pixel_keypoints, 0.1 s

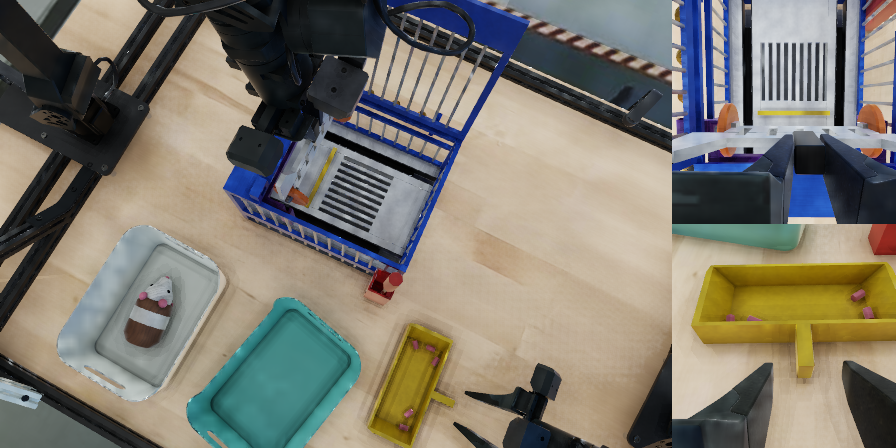R 170 242 655, -71 -18 68, 42 -88 20, 35. L -28 -106 550, 24 33 91, -43 88 -21, 14. Camera 732, 0 -22 -97

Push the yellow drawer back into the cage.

R718844511620801511633751508 L435255516471369516478346510
